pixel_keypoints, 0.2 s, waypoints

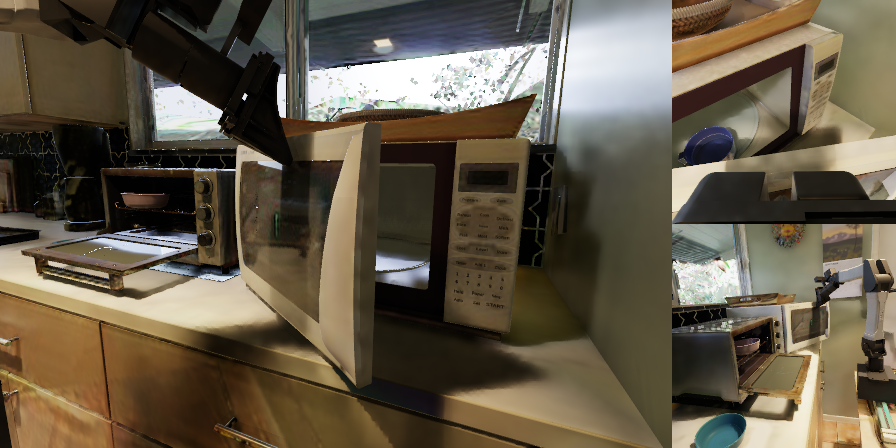R -70 -87 433, 81 40 43, 41 16 -90, 0. Camera 260, 1 -99 -17

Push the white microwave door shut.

R404335537477407558483407563
